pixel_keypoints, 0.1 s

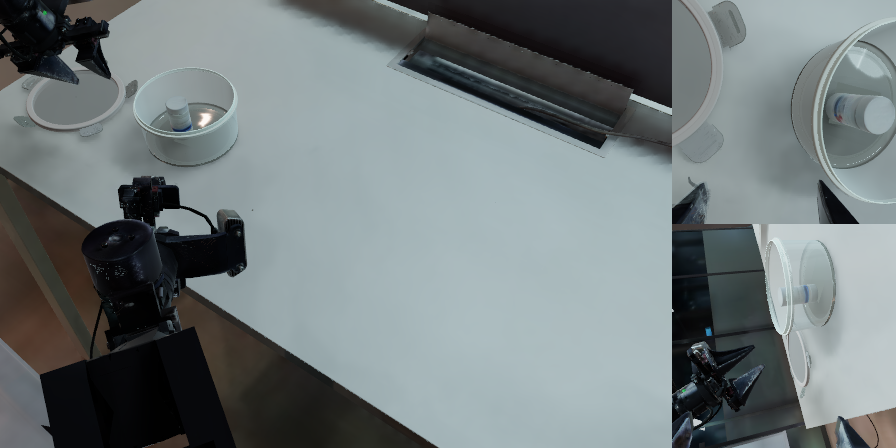R -206 -18 790, -10 -58 81, -8 81 57, 67. L -359 -216 985, 32 40 86, 94 -7 -32, 52. Camera 748, 0 -64 -77

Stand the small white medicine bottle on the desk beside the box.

R311575500321431501326518498 L224198503297284501254281504
